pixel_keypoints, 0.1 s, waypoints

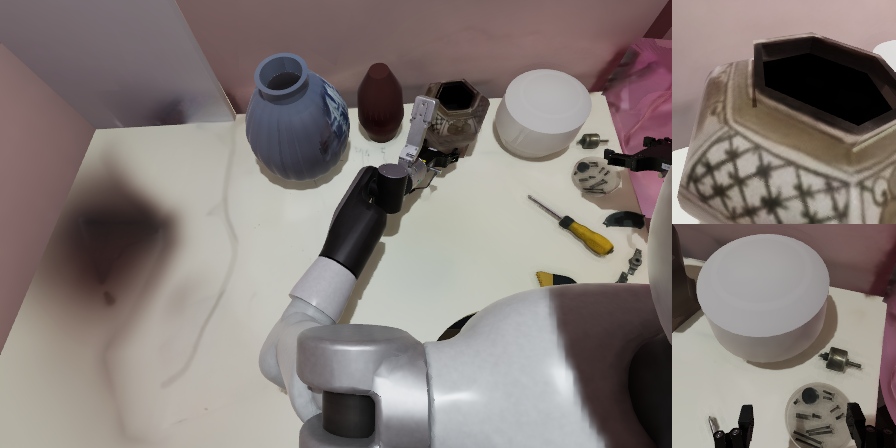R 542 -138 718, -14 -42 90, 96 -29 1, 69. L 243 -179 930, 55 -45 70, 83 37 -42, 69. Camera 844, -11 -39 -91

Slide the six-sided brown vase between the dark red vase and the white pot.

R853416501770399501816378501 L583407503620389504585373503
